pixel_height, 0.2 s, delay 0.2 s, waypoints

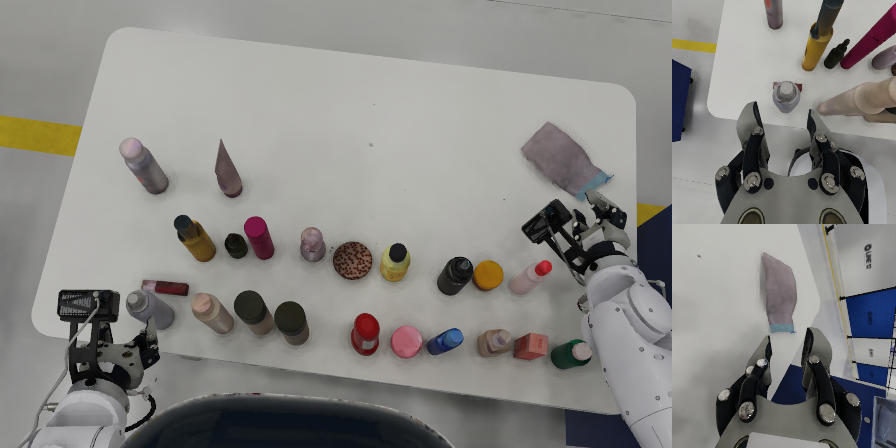R 413 995 345, 7 49 87, 51 -76 39, 40. L -289 915 142, 0 68 73, 100 0 0, 56. Camera 1067, 0 95 30, 100 0 0

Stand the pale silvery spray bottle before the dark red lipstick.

done
